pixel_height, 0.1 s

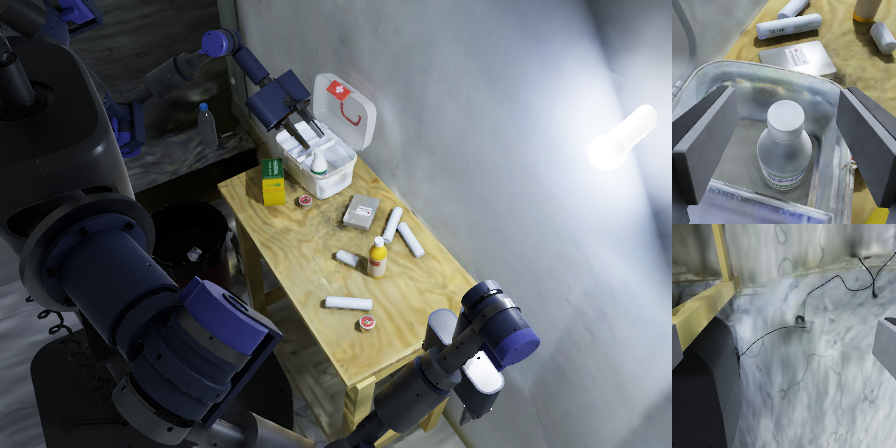R 203 990 458, 0 100 0, 47 0 -88, 90. L -57 957 1119, 65 57 -51, -61 -1 -79, 47. Camera 1110, 0 75 66, 100 0 0

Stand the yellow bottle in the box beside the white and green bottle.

R449396120 L318141176503503503509
